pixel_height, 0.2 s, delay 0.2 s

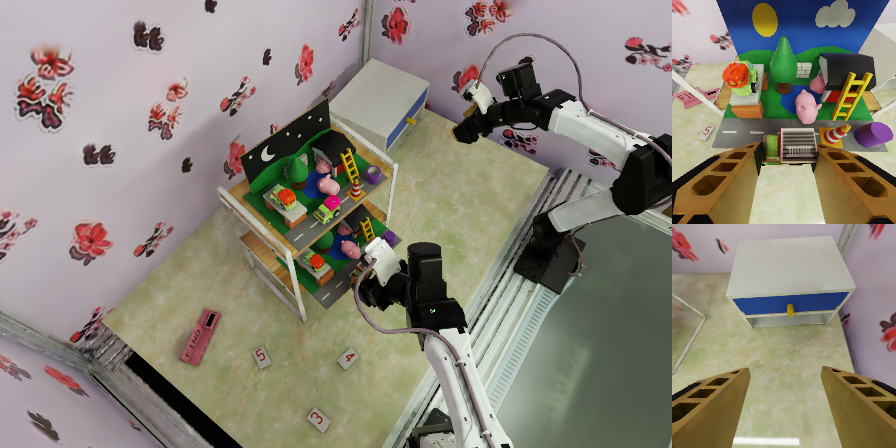R 325 826 807, -60 68 43, 58 0 81, 69. L 60 816 375, -58 58 58, 71 0 71, 47. Camera 1024, 0 86 52, 100 0 0

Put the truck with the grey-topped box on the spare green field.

R462123200500500500501 L364275208501498501489
